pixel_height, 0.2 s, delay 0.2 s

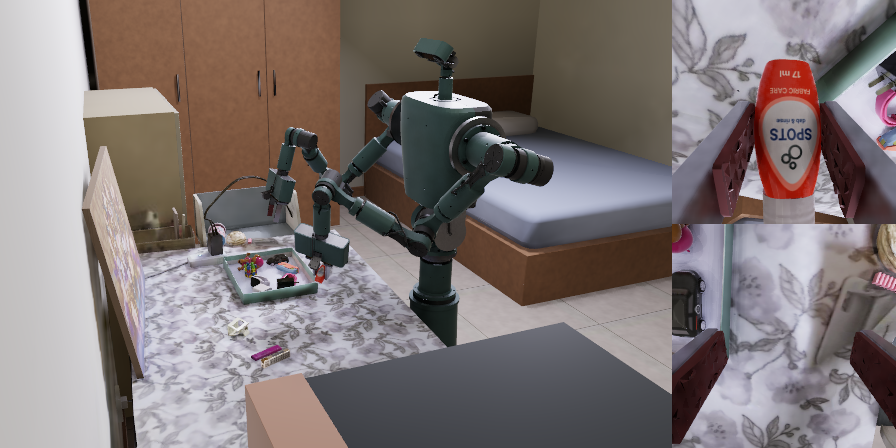R -212 738 2109, -23 97 -10, -40 0 92, 57. L -42 780 1731, -2 94 35, -89 -17 42, 26. Camera 872, 0 34 94, 100 0 0

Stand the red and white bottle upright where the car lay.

R273215134500500500499 L331275067535486484484
